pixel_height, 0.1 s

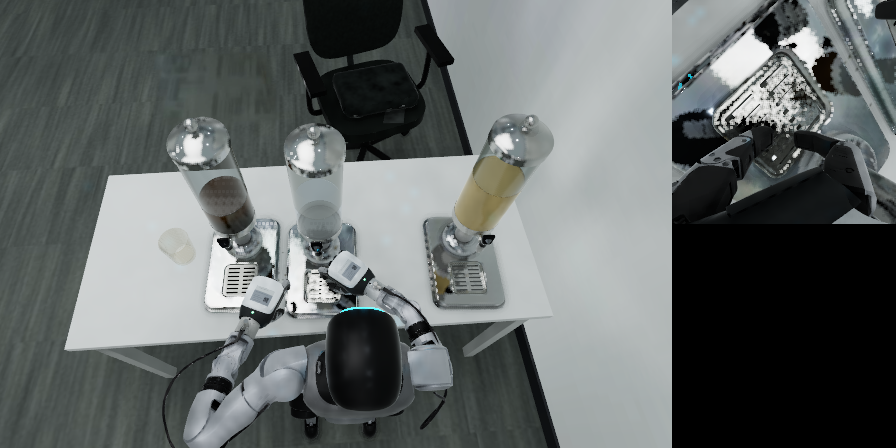R -27 1091 413, -45 88 12, -68 -43 60, 18, tips 11 115 167, 7 154 174, -1 112 104, -22 117 102, -41 127 102. L -147 1054 348, 36 91 19, 28 -30 91, 52, tips 13 101 166, 19 175 178, 17 112 102, 38 117 97, 57 126 94. Camera 1145, 0 87 48, 100 0 0

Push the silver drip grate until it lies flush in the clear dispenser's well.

R333282065499503498498t500499500i500500500 L283300090500500500507t500500500i500500500
